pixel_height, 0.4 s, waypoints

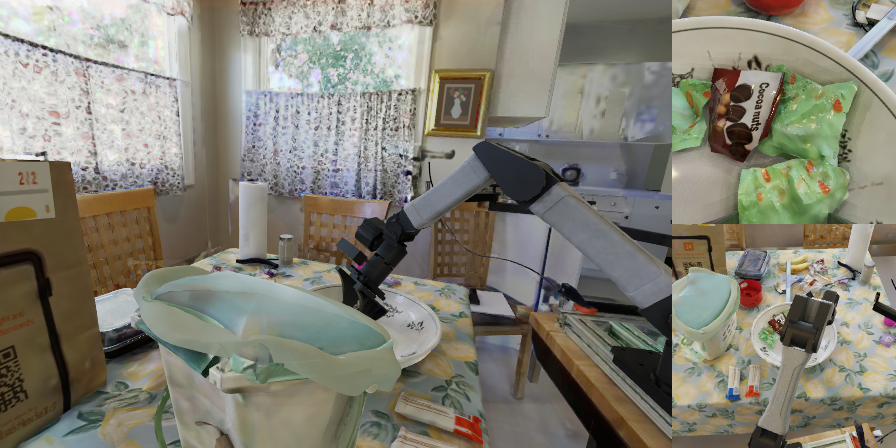R 63 375 689, -63 75 -23, -38 -4 92, 74. Camera 405, 1 22 98, 100 -5 0

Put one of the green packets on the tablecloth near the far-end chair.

R355321023499500499496
